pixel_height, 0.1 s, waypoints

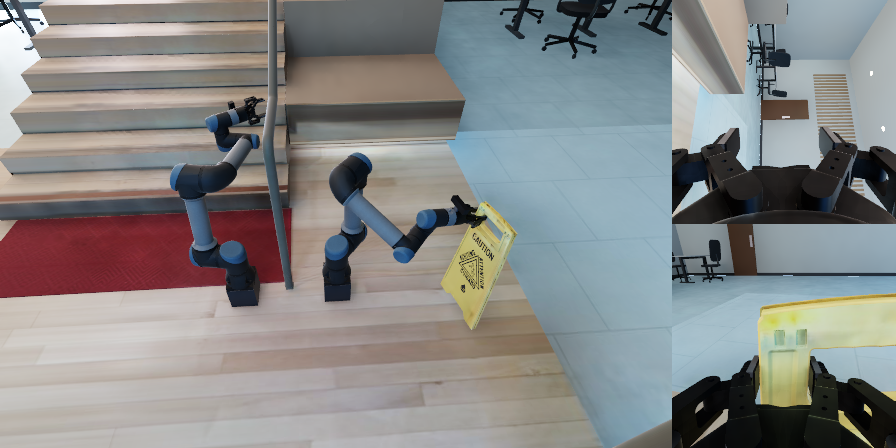R 619 1074 1127, 93 20 32, 32 4 -95, 39. L -377 907 1755, 80 0 60, 0 -100 0, 72. Camera 1700, 0 71 70, 100 0 0

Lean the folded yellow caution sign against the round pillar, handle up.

R490233622500515500462 L263107793500502500499
